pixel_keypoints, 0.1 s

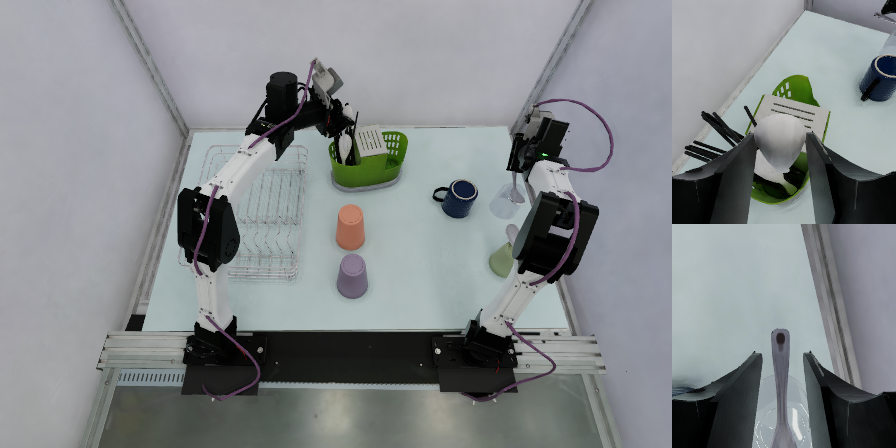R 519 -177 1045, 23 -36 90, 97 13 -20, 32. L 25 -272 924, 85 -34 40, 50 77 -40, 38. Camera 960, -2 -50 -86

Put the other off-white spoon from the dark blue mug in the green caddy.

R692421500674406499689408501 L462353499506339509502331493
